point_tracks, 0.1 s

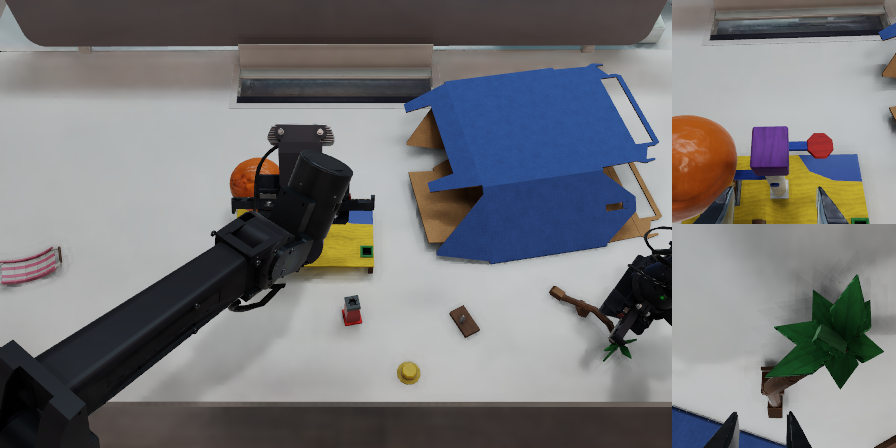R 386 111 878, -19 33 92, -66 65 -37, 26. L -39 -52 826, 1 -38 92, 100 1 -1, 43. Camera 867, -1 -53 -85
0: (669.9, 282.1, 0.767)
1: (619.2, 291.7, 0.887)
2: (603.0, 314.6, 0.869)
10: (300.4, 218.8, 0.715)
11: (329.9, 185.0, 0.825)
12: (282.4, 184.3, 0.826)

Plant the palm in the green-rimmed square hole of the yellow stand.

0: (665.0, 285.8, 0.772)
1: (613.7, 294.8, 0.891)
2: (597.6, 317.5, 0.874)
10: (300.4, 218.8, 0.715)
11: (329.6, 185.0, 0.825)
12: (282.6, 184.3, 0.826)
